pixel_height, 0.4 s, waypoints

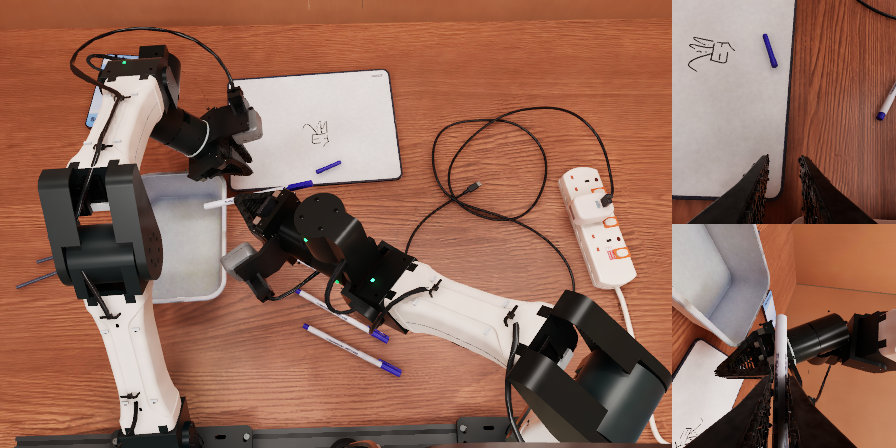R -125 719 302, -77 32 55, -31 -94 11, 8. L -147 831 416, 63 78 -5, 12 -16 -98, 19. Camera 905, 0 93 35, 100 0 0

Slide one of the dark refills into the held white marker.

R210196205506504485492 L198149125514498505499
